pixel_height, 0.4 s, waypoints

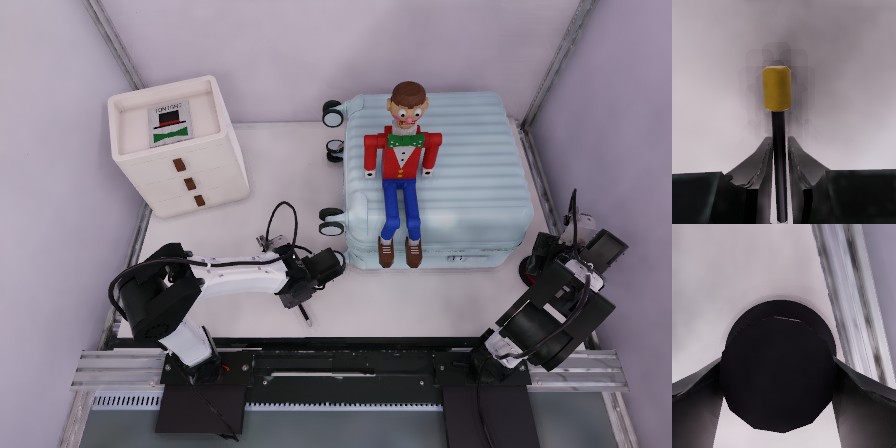R 478 919 431, 17 71 68, 97 1 -26, 72. L -138 939 371, -23 88 42, 88 0 48, 9. Camera 971, -3 85 52, 100 4 0

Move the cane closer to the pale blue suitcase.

R548264052500501500460 L293294021506497505491
